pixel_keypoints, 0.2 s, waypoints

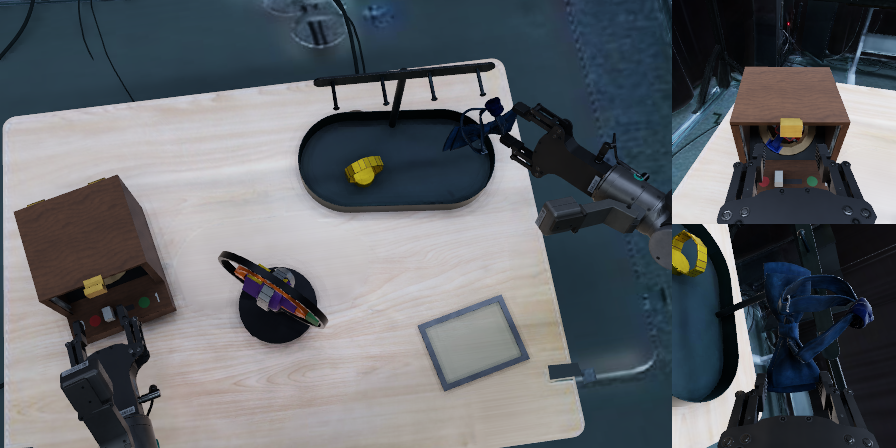R 246 -134 1068, -74 -58 35, 16 -65 -74, 49. L -293 123 972, -36 -78 51, 93 -35 11, 48. Camera 1121, 0 -30 -95

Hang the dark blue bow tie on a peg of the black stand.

R751425503674360486682339515 L288777500295632501240663500
